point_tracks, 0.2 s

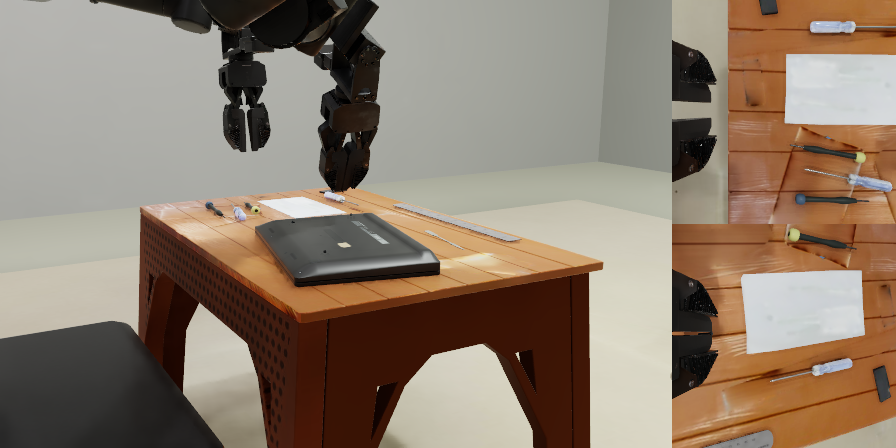R 9 -70 1303, -10 80 59, 93 -13 34, 3. L -174 -158 1541, 8 99 9, -88 11 -47, 14. Camera 284, -1 -98 -22
0: (349.3, 119.7, 1.233)
1: (335.3, 183.2, 1.300)
2: (347.9, 181.6, 1.307)
10: (243.1, 83.9, 1.530)
11: (240.4, 145.2, 1.533)
12: (256.5, 144.1, 1.549)

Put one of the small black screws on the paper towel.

0: (344.7, 121.5, 1.258)
1: (332.4, 181.9, 1.330)
2: (343.6, 180.9, 1.335)
10: (243.2, 83.9, 1.529)
11: (240.4, 145.2, 1.532)
12: (256.5, 144.1, 1.548)
